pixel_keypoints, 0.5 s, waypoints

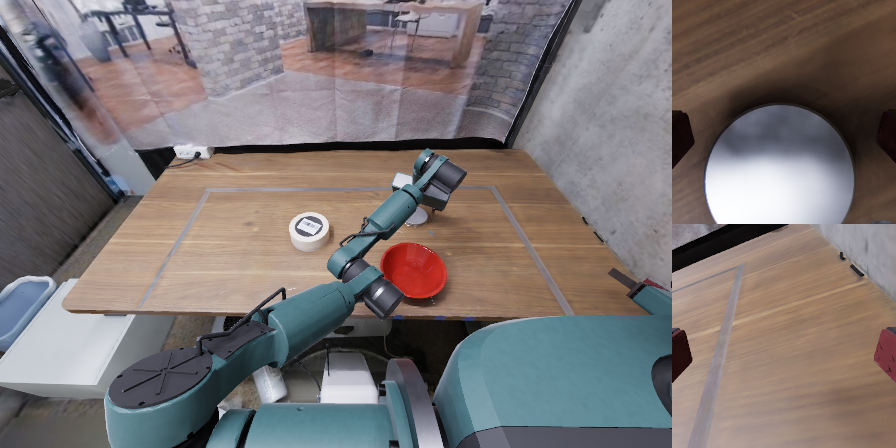R 669 125 600, 0 -45 89, 95 27 14, 86. L 263 -61 846, 25 28 93, 88 33 -34, 86. Camera 624, -2 -68 -73

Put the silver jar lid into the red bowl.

R857644498778574499815591498 L582460511597489510564473509
